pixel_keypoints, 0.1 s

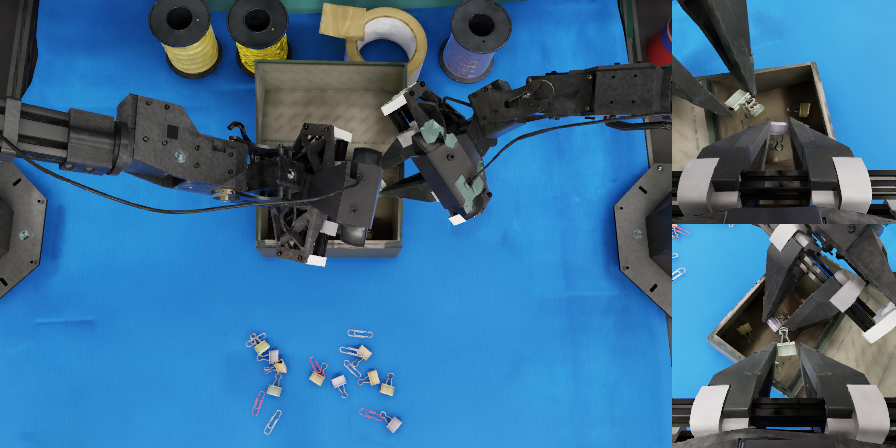R 54 -50 685, -70 33 63, -55 -81 -19, 16. L 23 -21 713, 60 15 79, -20 98 -3, 15. Camera 781, 2 -23 -97

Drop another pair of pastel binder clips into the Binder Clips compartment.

R635370502553448500542423504 L453440498517487498521453497
